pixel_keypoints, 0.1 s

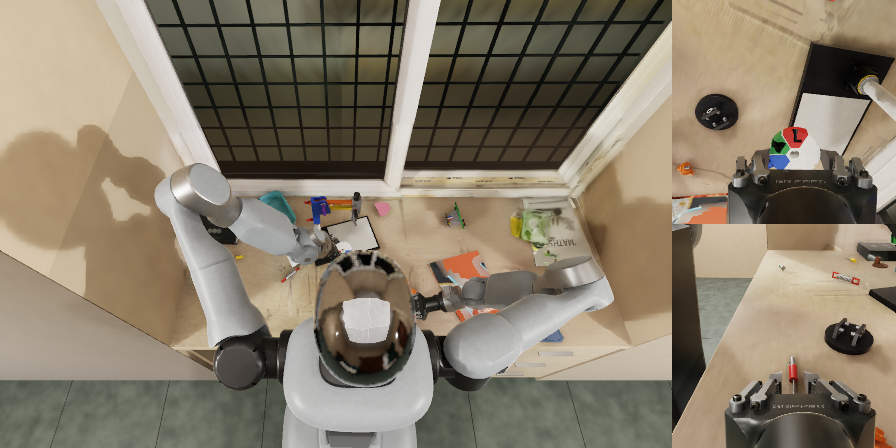R 196 306 1317, -86 28 43, -3 -86 50, 26. L 24 91 1296, 38 12 92, -47 -83 30, 60. Camera 1309, -2 -50 -86

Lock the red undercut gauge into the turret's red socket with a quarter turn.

R588621503556644500554619504 L493536500504533495509546505
